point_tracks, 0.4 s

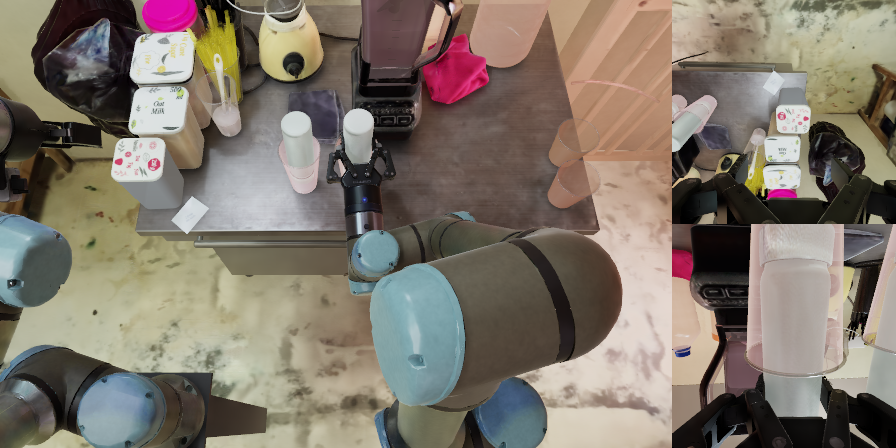R 45 -181 969, -6 -97 24, -100 6 -2, 58. L -402 -125 704, 2 -8 100, -100 1 2, 88. Camera 1016, -1 -40 -92
0: (362.2, 192.0, 0.941)
1: (376.6, 135.5, 0.970)
2: (338.8, 137.8, 0.968)
10: (12.5, 131.2, 0.585)
11: (33.3, 141.1, 0.705)
12: (104.1, 140.2, 0.703)

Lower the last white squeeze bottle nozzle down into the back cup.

0: (362.2, 193.3, 0.945)
1: (373.9, 137.3, 0.974)
2: (341.5, 139.3, 0.973)
10: (12.5, 131.2, 0.585)
11: (33.2, 141.1, 0.705)
12: (104.2, 140.2, 0.703)
